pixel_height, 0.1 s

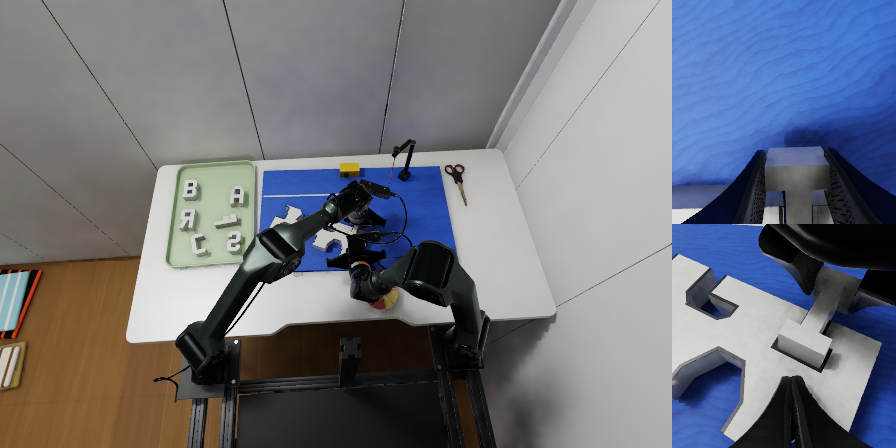R 47 1005 467, -12 61 78, 99 0 16, 0. L 69 1006 553, 8 97 24, 93 1 -36, 29. Camera 1057, 0 88 47, 100 0 0

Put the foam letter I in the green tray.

R355254026490500496500 L360216074502501498480
